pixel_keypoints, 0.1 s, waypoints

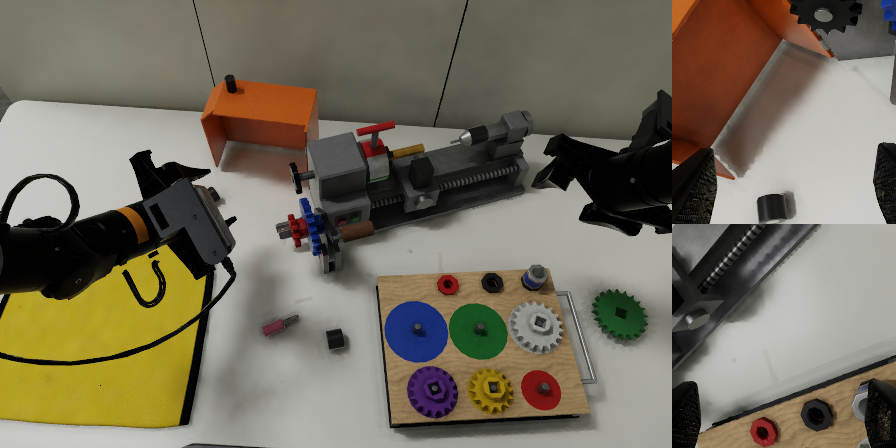R 273 -34 607, -26 10 96, 84 52 17, 68. L -160 -33 670, 49 -31 82, 47 88 6, 64. Camera 708, 0 -51 -86

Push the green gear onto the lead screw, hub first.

R837483581727482576796550556 L265474431358478454311408467
